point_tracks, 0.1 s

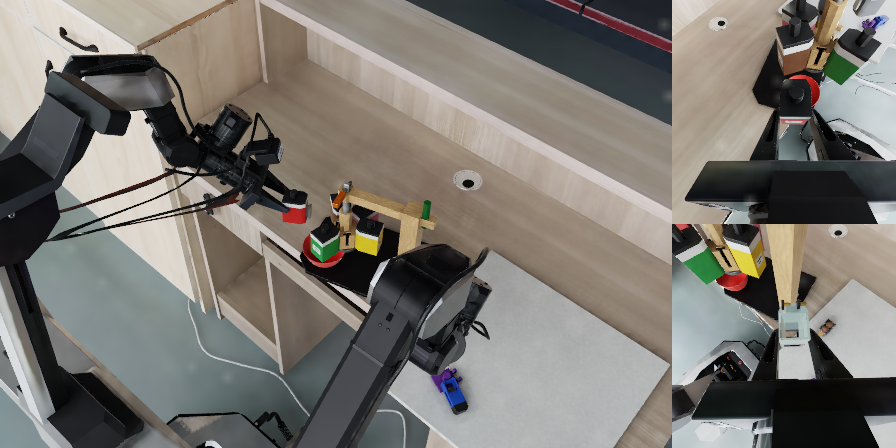R 141 125 1139, -7 -23 97, 100 -4 7, 34. L -94 -43 1285, 80 48 35, -13 72 -68, 34. Camera 1073, 0 -66 -75
0: (435.0, 325.1, 1.022)
1: (403.8, 299.0, 1.137)
2: (435.4, 297.6, 1.140)
10: (232.1, 168.9, 1.243)
11: (283.6, 211.3, 1.266)
12: (288.8, 191.4, 1.303)

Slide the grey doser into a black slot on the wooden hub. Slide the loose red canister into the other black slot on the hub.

0: (419.2, 312.7, 1.017)
1: (399.2, 286.9, 1.133)
2: (411.0, 286.2, 1.134)
10: (232.2, 161.8, 1.232)
11: (284.5, 201.0, 1.263)
12: (287.2, 193.6, 1.276)
